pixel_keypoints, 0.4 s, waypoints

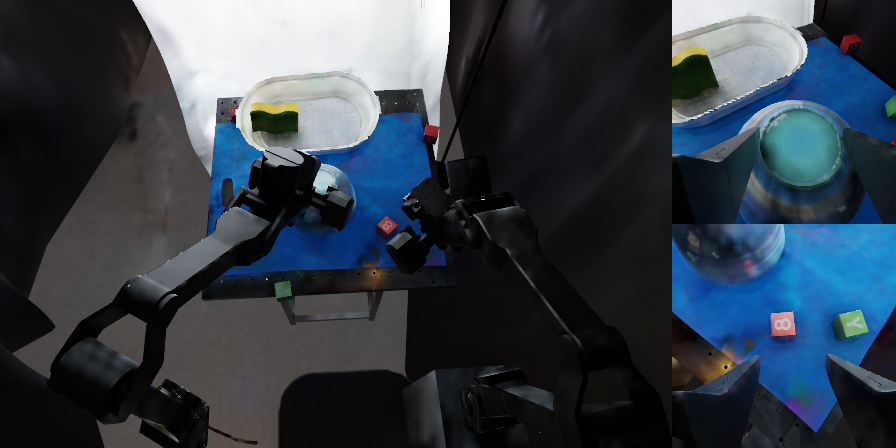R 144 6 789, -34 -1 94, 76 -59 27, 49. L -37 -79 810, 37 -39 84, 89 42 -20, 59. Camera 817, -1 -42 -91

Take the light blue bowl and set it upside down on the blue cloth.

R618506500564524499593487501 L452485541496460536465439533
